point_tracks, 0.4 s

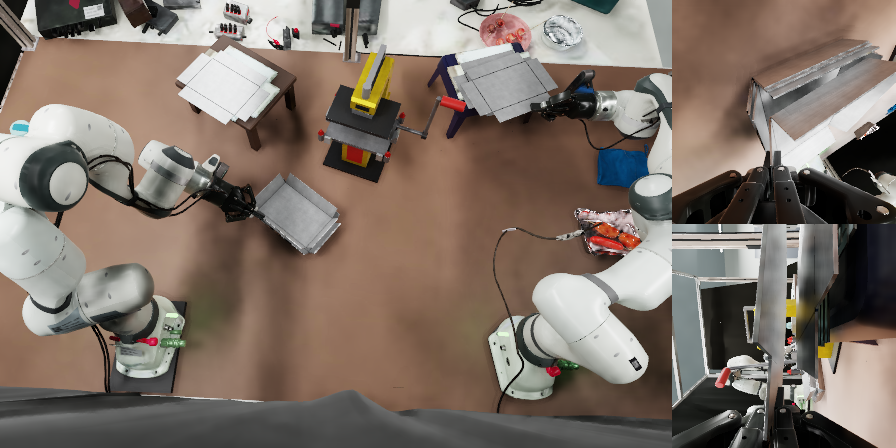R 592 -346 1302, -100 4 -4, -3 34 94, 3. L -223 -26 1281, 79 47 41, 57 -80 -19, 3. Camera 1286, 2 -35 -94
0: (574.0, 106.7, 1.307)
1: (536.5, 105.4, 1.291)
2: (533.0, 110.0, 1.312)
10: (223.5, 195.1, 1.232)
11: (262.1, 212.1, 1.279)
12: (257.8, 218.4, 1.283)

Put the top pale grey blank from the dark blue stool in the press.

0: (569.3, 137.8, 1.260)
1: (530.4, 136.5, 1.243)
2: (527.1, 140.1, 1.263)
10: (226.5, 197.5, 1.254)
11: (264.2, 214.4, 1.301)
12: (260.2, 220.2, 1.305)
